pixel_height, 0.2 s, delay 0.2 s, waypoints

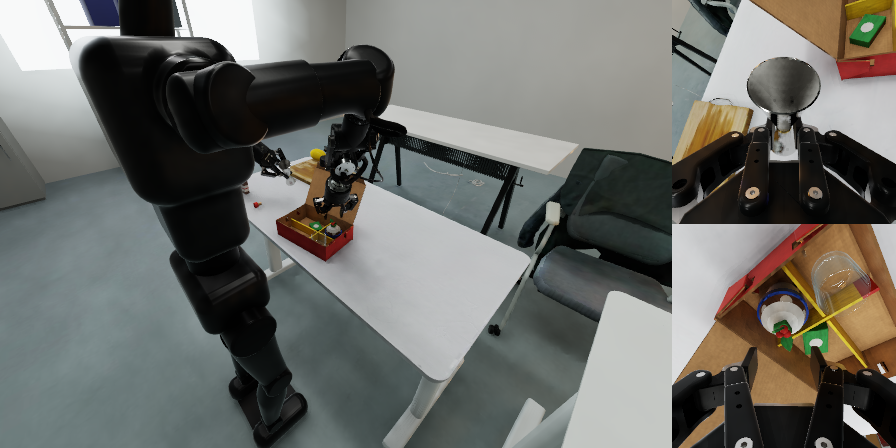R -4 493 747, -9 91 41, -98 0 -21, 51. L -189 459 989, 75 66 -1, -42 47 -78, 22. Camera 602, 1 58 82, 100 -1 0

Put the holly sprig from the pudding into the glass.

R333215109500500500499 L287174147506509501478
